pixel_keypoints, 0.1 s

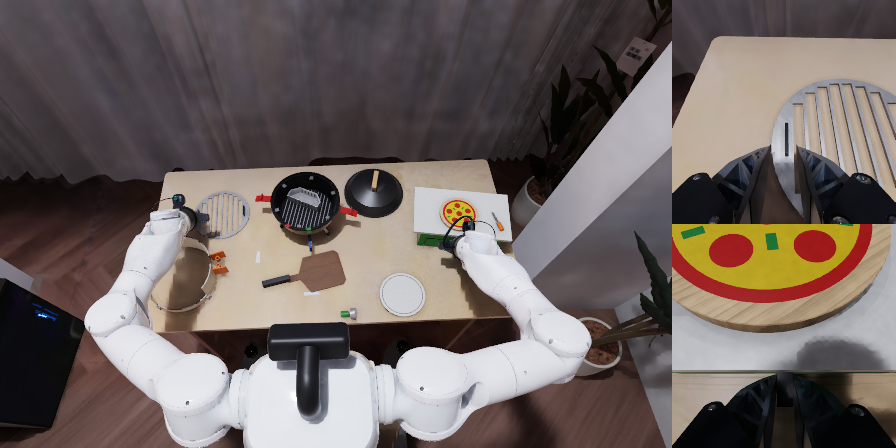R 389 77 1316, 6 0 100, 99 10 -6, 12. L -470 -25 1366, -5 -16 99, 100 -9 4, 20. Camera 1224, -1 -50 -87

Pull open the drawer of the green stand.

R631546495618541495624542496 L348497500366488500351489500
